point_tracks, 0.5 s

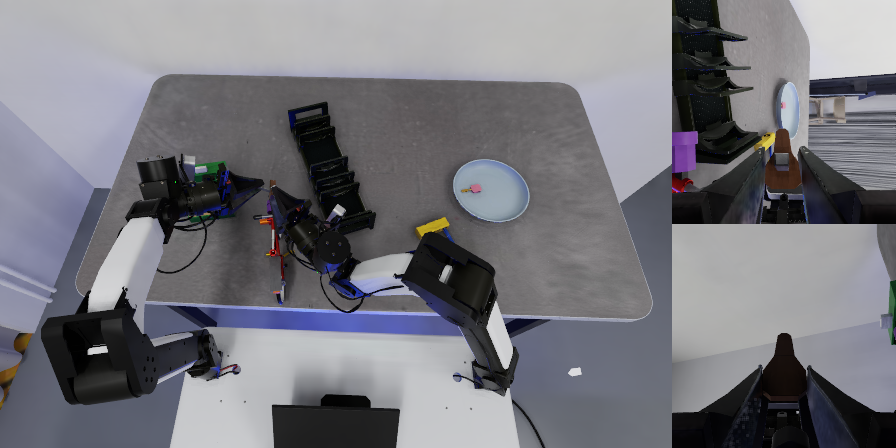R -126 -59 760, -61 -77 18, -35 47 81, 25. L -163 -77 755, 82 -26 51, 36 -47 -81, 21. Camera 852, -1 -46 -89
0: (309.5, 240.5, 0.738)
1: (277.3, 189.3, 0.741)
2: (272.7, 201.0, 0.778)
10: (197.5, 199.8, 0.693)
11: (258.5, 181.1, 0.738)
12: (254.9, 192.1, 0.771)

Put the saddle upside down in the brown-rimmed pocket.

0: (309.5, 240.4, 0.738)
1: (275.9, 192.7, 0.752)
2: (273.9, 197.8, 0.768)
10: (197.6, 199.0, 0.694)
11: (257.5, 183.1, 0.747)
12: (255.7, 188.5, 0.763)
